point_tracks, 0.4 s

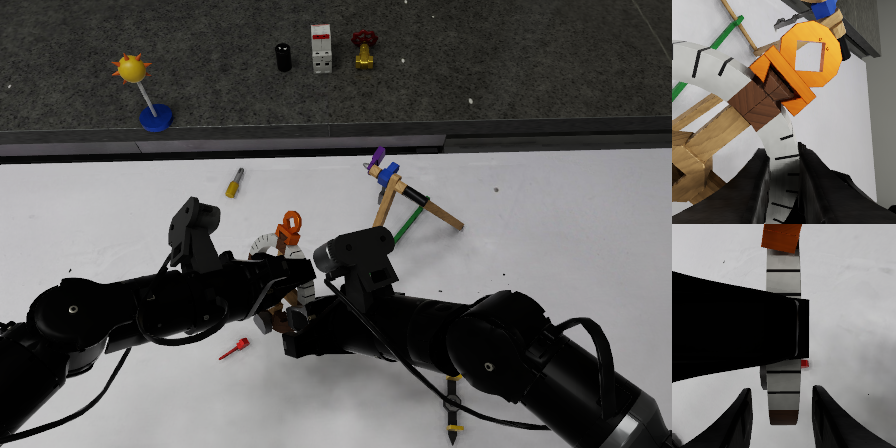R -32 98 510, -66 3 75, 74 -16 66, 29. L -42 54 501, 74 -14 65, 58 -36 -74, 14. Camera 710, 0 -48 -88
0: (387.3, 327.0, 0.420)
1: (289.7, 318.0, 0.494)
2: (323.7, 305.7, 0.526)
10: (194.0, 300.3, 0.422)
11: (305.6, 268.4, 0.488)
12: (289.6, 277.1, 0.513)

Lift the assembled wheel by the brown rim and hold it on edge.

0: (387.3, 327.2, 0.420)
1: (300.2, 314.2, 0.503)
2: (314.1, 309.1, 0.516)
10: (193.9, 300.4, 0.422)
11: (308.7, 266.7, 0.483)
12: (286.8, 278.7, 0.518)
